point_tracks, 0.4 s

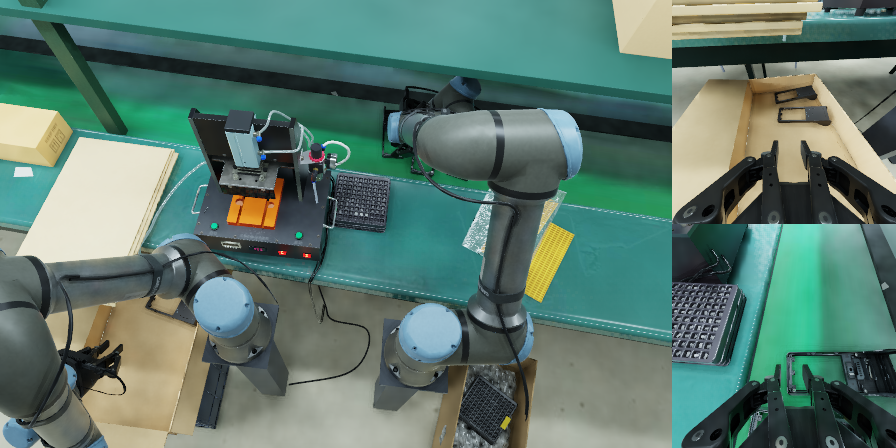R 180 -226 1403, -50 38 78, 7 -88 47, 36. L -609 336 1265, 20 -35 91, 97 23 -12, 37. Camera 1899, 0 -47 -88
0: (421.0, 127.7, 1.310)
1: (395.4, 156.6, 1.390)
2: (395.6, 141.7, 1.417)
10: (81.9, 376.2, 1.155)
11: (122.1, 350.1, 1.261)
12: (103.1, 344.7, 1.268)

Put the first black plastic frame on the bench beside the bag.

0: (418.4, 133.1, 1.330)
1: (393.3, 161.3, 1.410)
2: (393.5, 146.5, 1.437)
10: (81.8, 376.2, 1.155)
11: (122.1, 350.1, 1.261)
12: (103.0, 344.7, 1.268)
